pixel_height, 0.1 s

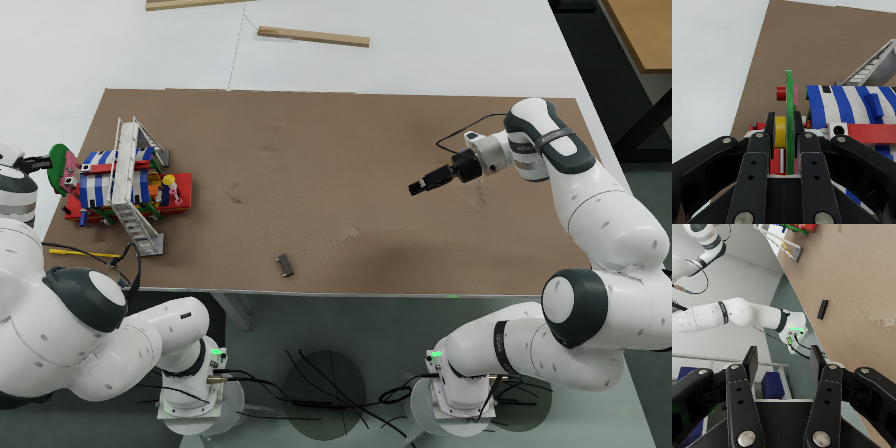R 207 847 534, -89 35 -29, 22 89 40, 52. L -741 859 621, -7 69 72, 99 -3 13, 18. Camera 1126, 2 89 46, 100 -2 0

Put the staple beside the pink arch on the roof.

R399192279496499486499 L041162279498501499499
